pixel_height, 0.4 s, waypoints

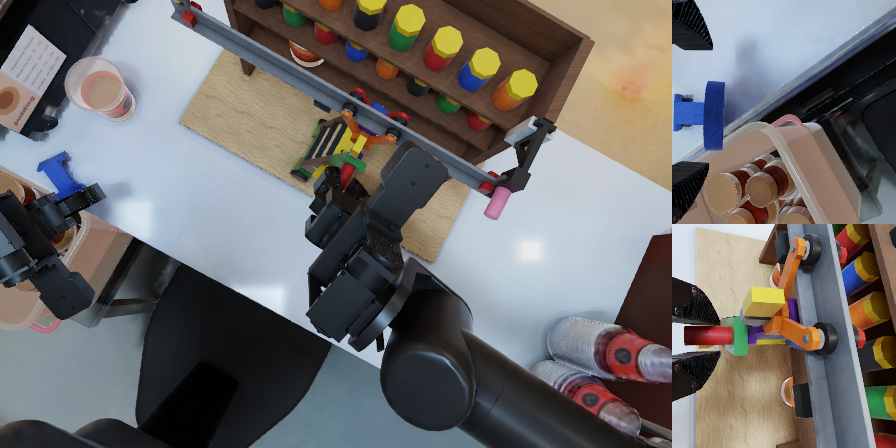R 62 595 109, 4 84 55, 85 26 -47, 23. L -383 758 90, -17 94 29, -87 0 -49, 95. Camera 840, 9 99 9, 100 -9 0

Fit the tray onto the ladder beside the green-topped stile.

R342183245500499501499 L061207080503501502499
